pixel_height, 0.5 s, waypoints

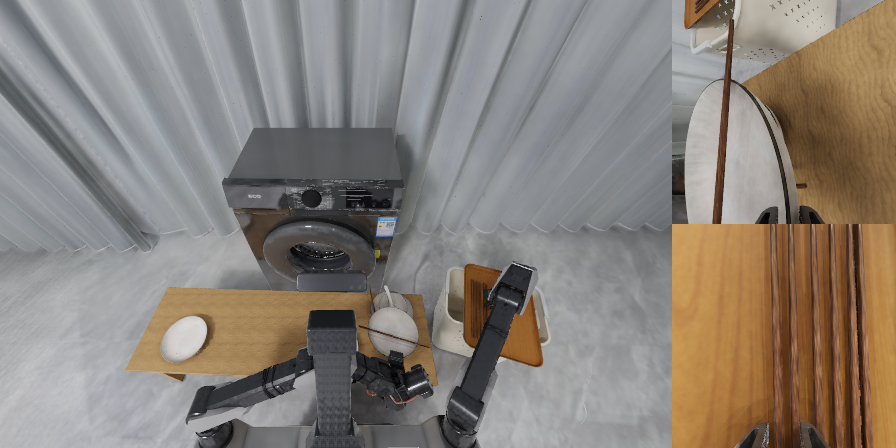R 573 1009 438, -16 99 5, -93 -17 32, 12. L 155 949 240, 15 71 69, -16 70 -69, 7. Camera 1393, -2 75 66, 100 3 0

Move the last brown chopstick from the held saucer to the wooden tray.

R468304489495435505505 L392357444500500500493
